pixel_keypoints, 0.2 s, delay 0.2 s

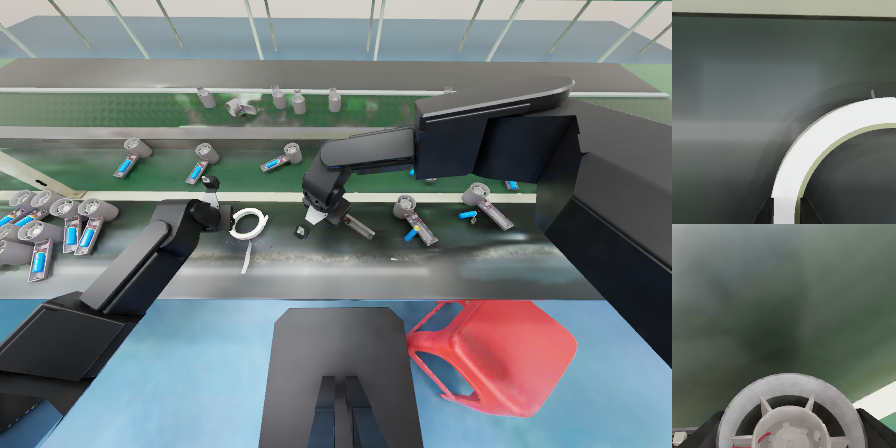R -20 -28 529, 3 27 96, -80 -57 19, 55. L -311 -6 553, 1 9 100, 100 -1 -1, 11. Base. Camera 511, 1 -48 -88

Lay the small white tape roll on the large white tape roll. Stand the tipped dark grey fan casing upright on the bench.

R506454486505498487491472479 L355482464391492472384492472 B500500500
